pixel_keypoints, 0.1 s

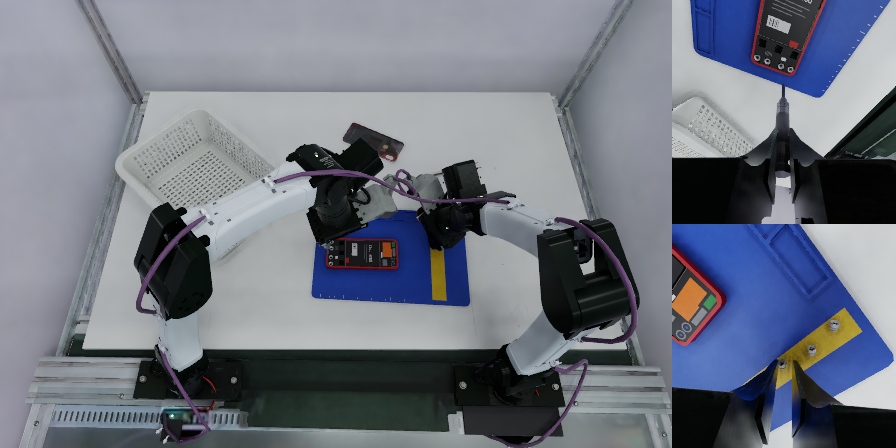R 220 36 1033, -31 14 94, 74 -58 33, 18. L -21 28 907, 15 38 91, 32 85 -41, 14. Camera 946, -1 -48 -88

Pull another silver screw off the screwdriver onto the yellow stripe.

R633513475594526478607507478 L481482508492529508494515501
